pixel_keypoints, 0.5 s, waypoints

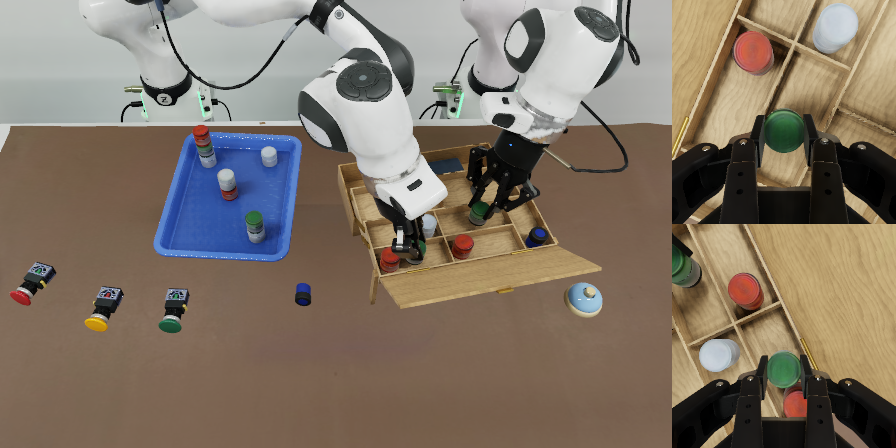R 136 38 877, 31 61 73, -23 79 -56, 33. L 259 -29 923, -27 71 65, -60 -65 47, 32. Camera 873, 1 -58 -81

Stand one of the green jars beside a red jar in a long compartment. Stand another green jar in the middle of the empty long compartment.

R562470515580524508576552516 L672400516631469511648490518
